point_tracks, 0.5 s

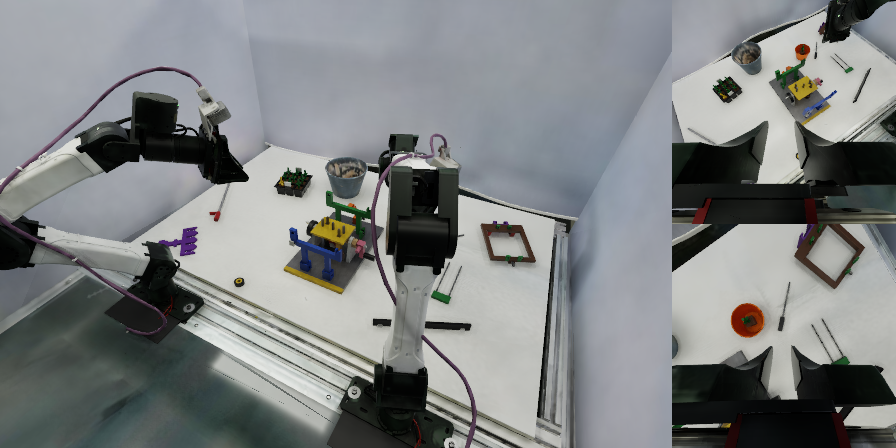R 232 -23 907, 63 26 73, 51 58 -64, 29. L -217 -124 787, 81 -2 58, 49 57 -66, 44. Camera 692, -1 -77 -63
0: (402.3, 200.6, 0.819)
1: (418.6, 209.8, 0.922)
2: (431.2, 220.4, 0.891)
10: (183.4, 165.5, 0.717)
11: (244.5, 176.2, 0.766)
12: (235.9, 163.0, 0.807)

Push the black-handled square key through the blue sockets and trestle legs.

0: (389.3, 212.8, 0.894)
1: (416.1, 216.6, 0.978)
2: (424.9, 228.1, 0.944)
10: (183.4, 165.4, 0.717)
11: (244.5, 176.2, 0.765)
12: (235.8, 162.9, 0.808)
